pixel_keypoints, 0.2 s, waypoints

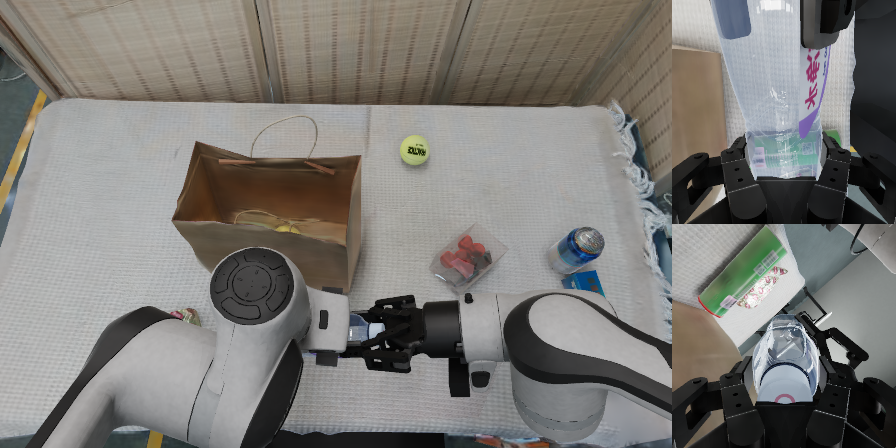R 21 156 655, -95 11 29, -21 45 -87, 55. L -75 171 684, -2 37 93, -8 93 -37, 55. Camera 906, 1 -39 -92

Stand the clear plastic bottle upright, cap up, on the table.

R599662499517654475512679529 L442650499448688510451651489
